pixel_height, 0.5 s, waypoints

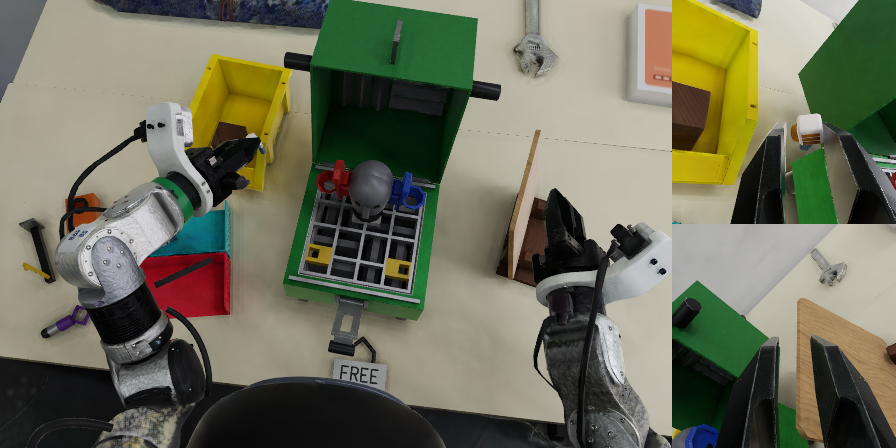R 232 493 238, 12 16 98, 69 70 -20, 14. L -108 537 341, 51 35 78, 78 -56 -26, 17. Camera 683, 0 92 40, 100 0 0

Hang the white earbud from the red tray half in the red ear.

R559204190500500500499 L313166177533554518485
